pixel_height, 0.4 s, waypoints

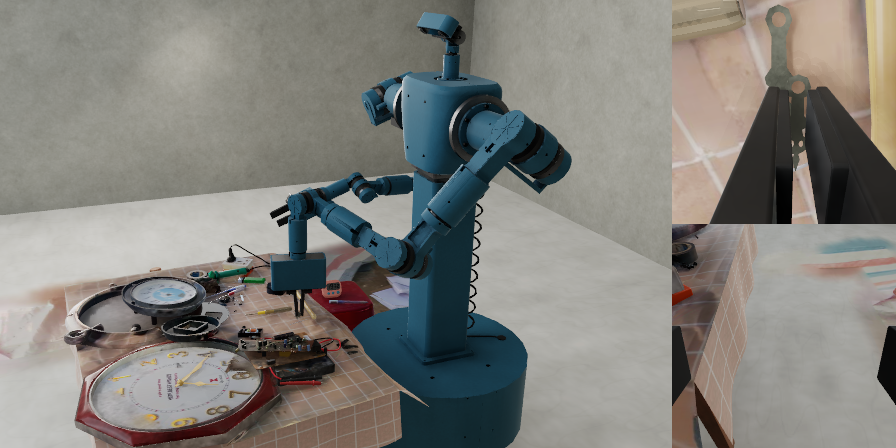R -194 768 2162, -88 35 -33, -36 -1 93, 72. L -98 847 1654, 0 100 1, 99 0 13, 7. Camera 867, 0 34 94, 100 0 0

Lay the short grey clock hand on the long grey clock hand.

R278219097500500500500 L298311016500500500495
